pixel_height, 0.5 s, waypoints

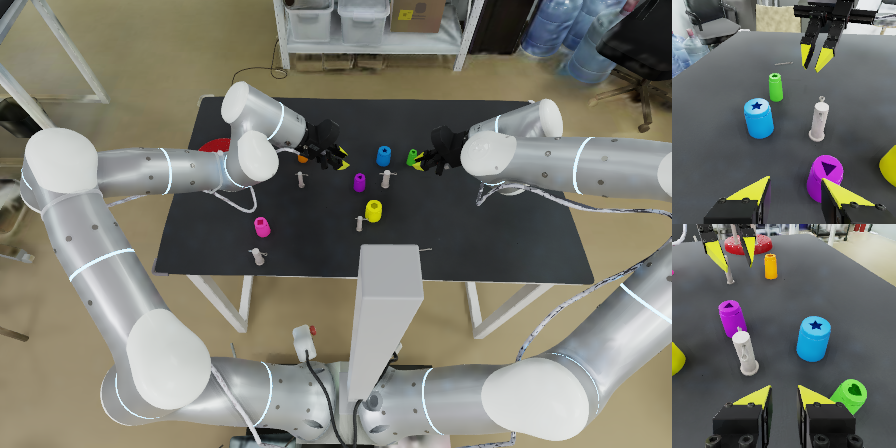R 234 888 717, -67 70 24, 33 -1 94, 18. L 10 873 719, 70 71 10, 14 0 -99, 35. Camera 969, -1 87 50, 100 1 0

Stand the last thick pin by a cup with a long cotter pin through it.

R450162063500557500499 L273147121500466500501
